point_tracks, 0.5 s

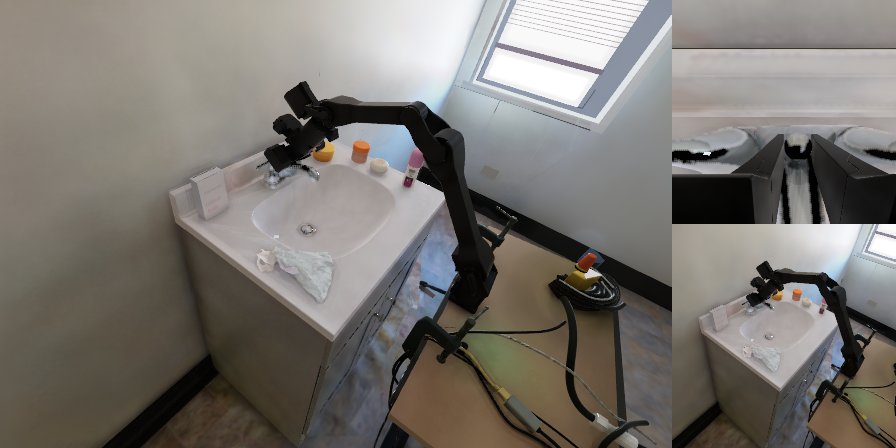R -144 -173 869, -60 32 74, 57 -48 67, 15. Camera 519, 15 -74 -66
0: (306.9, 139.8, 0.781)
1: (279.9, 164.1, 0.858)
2: (288.5, 159.8, 0.881)

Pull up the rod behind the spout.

0: (307.7, 131.5, 0.766)
1: (278.3, 158.1, 0.838)
2: (290.7, 152.1, 0.872)
